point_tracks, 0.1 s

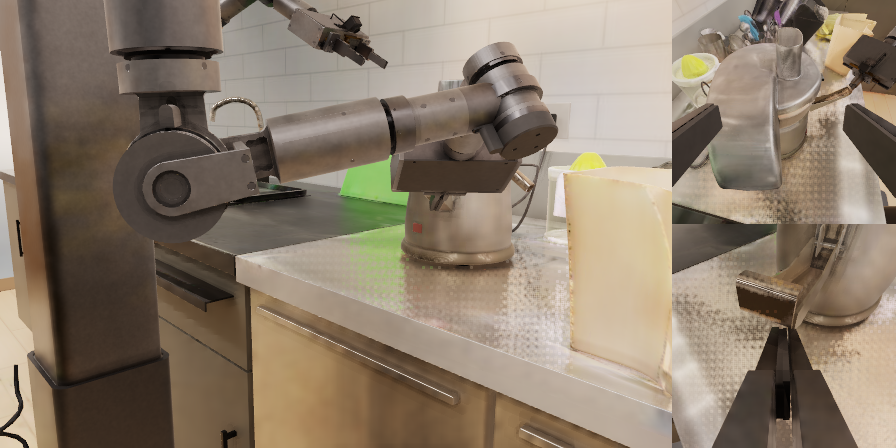R 148 -32 829, -3 41 91, 100 1 3, 0. L 66 -314 1074, 69 60 -41, -60 15 -79, 70. Camera 260, 0 -98 -19
0: (453.1, 161.0, 0.720)
1: (428.7, 202.5, 0.829)
2: (442.1, 202.7, 0.830)
10: (327.8, 31.8, 1.123)
11: (356.8, 58.9, 1.038)
12: (382.7, 62.6, 1.110)

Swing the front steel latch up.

0: (457.3, 130.5, 0.722)
1: (432.6, 175.7, 0.831)
2: (446.0, 175.7, 0.831)
10: (327.7, 31.9, 1.123)
11: (356.7, 59.1, 1.039)
12: (382.5, 62.8, 1.110)
